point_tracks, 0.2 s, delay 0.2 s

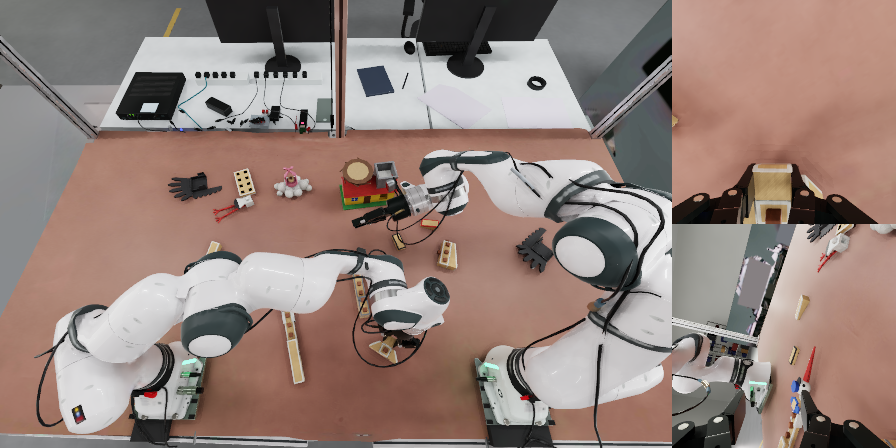R 66 -1 945, -93 34 11, 16 11 98, 51. L 174 372 930, -16 63 76, 84 49 -23, 31. Camera 1046, -1 -44 -90
0: (391.5, 210.7, 0.931)
1: (355.3, 222.4, 0.910)
2: (357.2, 224.8, 0.979)
10: (402.9, 326.7, 0.839)
11: (397.5, 344.9, 0.924)
12: (383.3, 335.5, 0.936)

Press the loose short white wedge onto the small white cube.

0: (391.5, 210.7, 0.931)
1: (355.3, 222.4, 0.910)
2: (357.2, 224.8, 0.980)
10: (403.9, 323.9, 0.861)
11: (394.8, 339.2, 0.950)
12: (389.3, 335.8, 0.954)
